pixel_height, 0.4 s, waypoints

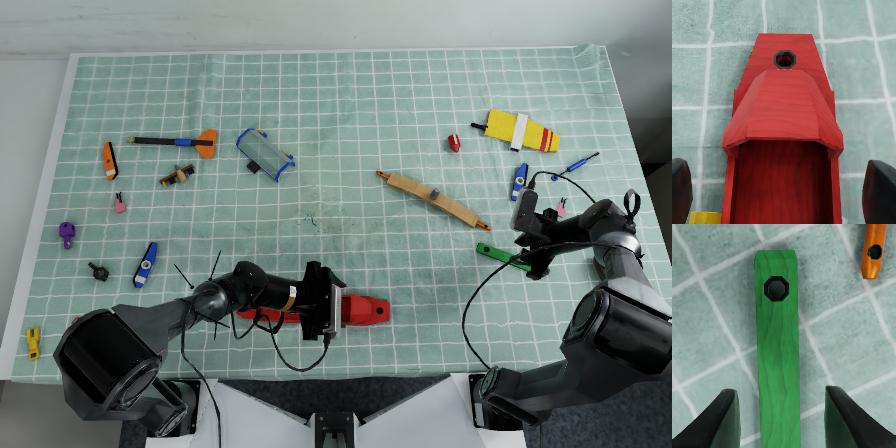R 374 875 275, -24 97 10, 38 1 92, 35. L 7 876 163, 68 73 -1, -3 1 -100, 72. Camera 928, 0 93 36, 100 0 0

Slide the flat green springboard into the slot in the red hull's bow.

R518251053 L345308043499502499499
